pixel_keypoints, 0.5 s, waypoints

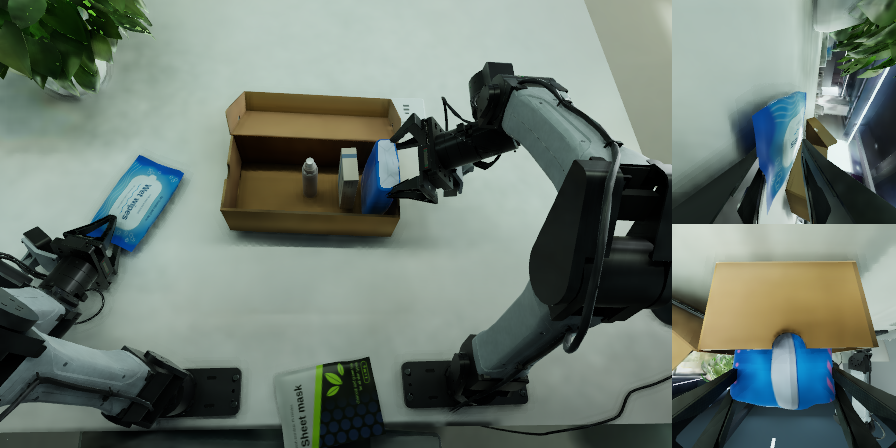R 94 -91 670, -80 22 56, -2 92 -39, 87. L -392 9 703, 19 -70 69, 13 -68 -72, 37. Camera 699, 5 -38 -92

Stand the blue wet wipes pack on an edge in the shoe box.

R627384500556374504558465497 L232592498276505519280517482
